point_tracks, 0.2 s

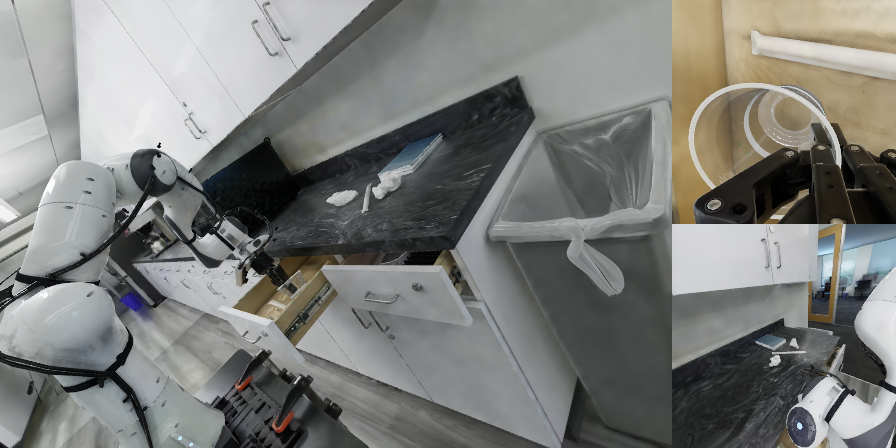R -148 223 1108, 77 61 -17, -22 51 83, 8. Camera 324, -53 -79 -31
0: (266.7, 266.9, 1.129)
1: (293.0, 287.8, 1.096)
2: (292.1, 290.6, 1.120)

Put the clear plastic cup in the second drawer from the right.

0: (266.7, 266.9, 1.127)
1: (293.1, 287.8, 1.094)
2: (292.2, 290.6, 1.117)
